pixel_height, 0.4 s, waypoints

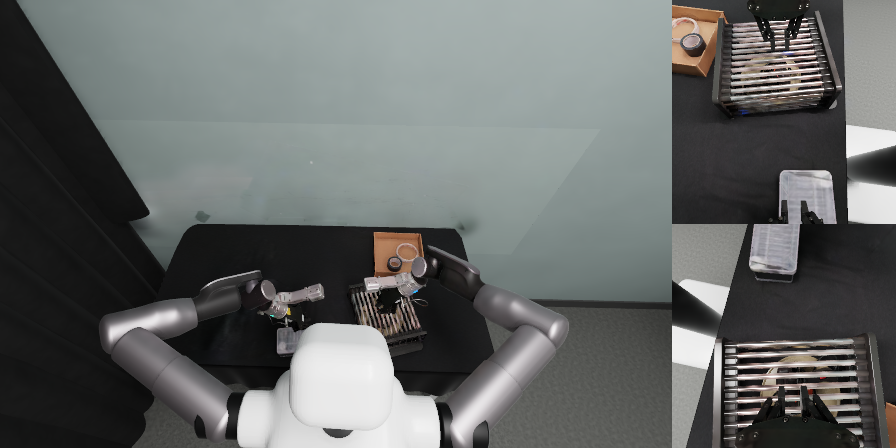R 151 1090 513, -50 87 -7, -15 0 99, 16. L -92 1112 471, 55 83 8, 15 0 -99, 16. Camera 1234, 0 78 63, 100 -1 0

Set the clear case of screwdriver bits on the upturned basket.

R338325116500506502499 L271333110500506499499
